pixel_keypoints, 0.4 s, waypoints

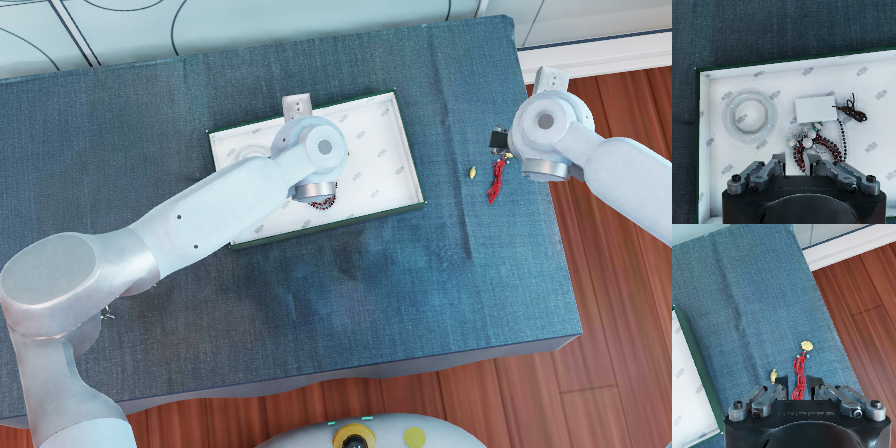R 274 -115 1229, 3 0 100, 98 20 -3, 20. L -66 -78 1272, -11 4 99, 99 -12 11, 21. Camera 1274, 0 -28 -96

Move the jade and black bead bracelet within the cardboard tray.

R687379500660388500682395500 L473414509479425508457428509
